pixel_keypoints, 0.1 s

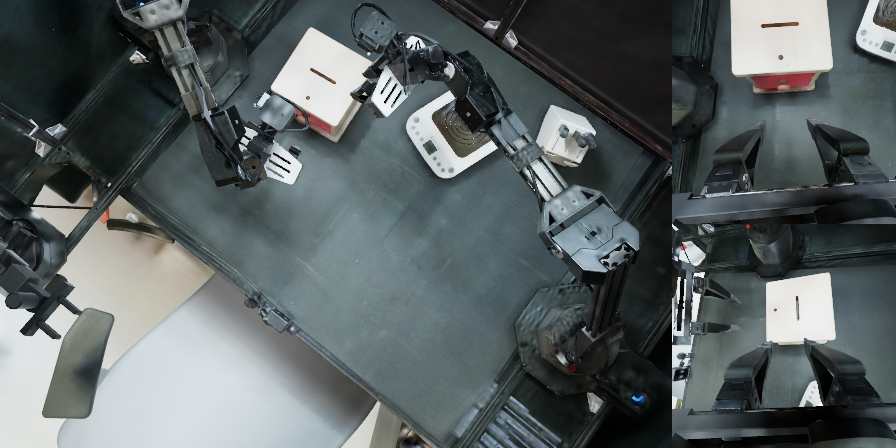R 45 -245 1068, -62 -8 78, 51 -79 33, 40. L -105 -155 1142, 29 -38 88, 86 51 -6, 56. Camera 1218, 0 -15 -99

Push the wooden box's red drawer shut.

done
